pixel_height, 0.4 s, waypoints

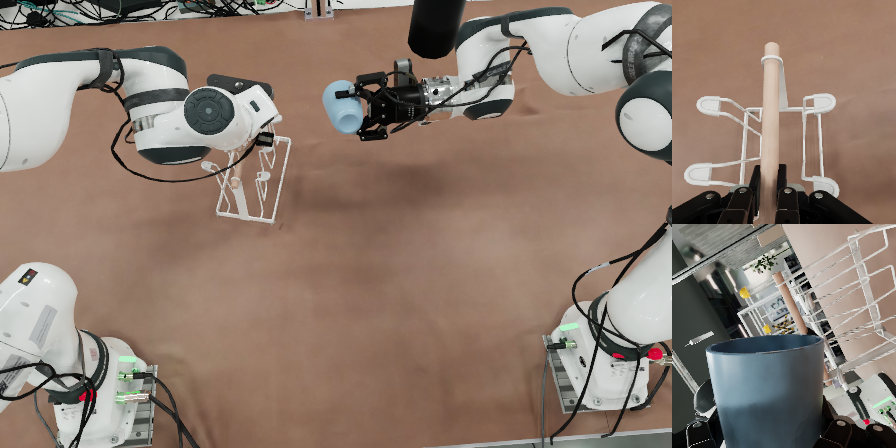R -5 879 625, -99 -2 -15, 5 89 -45, 72. L -201 940 600, -2 90 44, 98 9 -15, 16. Camera 1153, -1 92 39, 100 1 0

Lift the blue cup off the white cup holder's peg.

R324112272546500512460 L224129226501501492484
